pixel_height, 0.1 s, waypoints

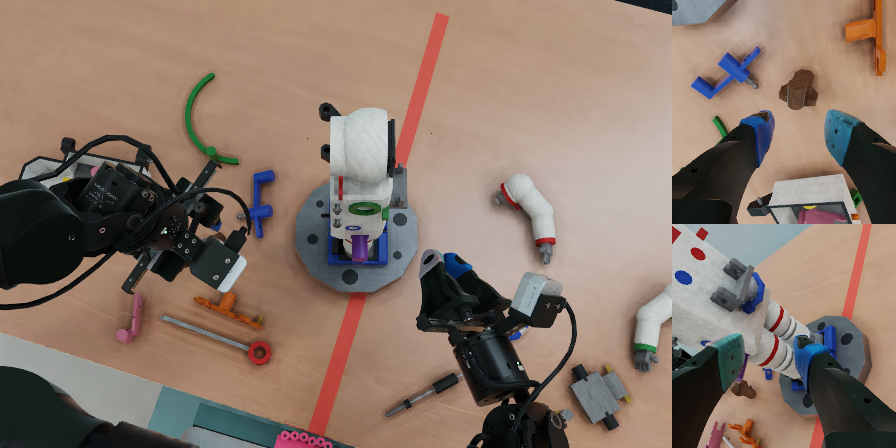R 112 750 206, -33 18 93, 68 73 11, 30. L -157 818 251, 25 96 11, -57 24 -79, 31. Camera 912, 0 95 31, 100 0 0

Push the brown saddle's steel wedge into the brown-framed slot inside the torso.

R441262162501500500501 L207243076501500501499
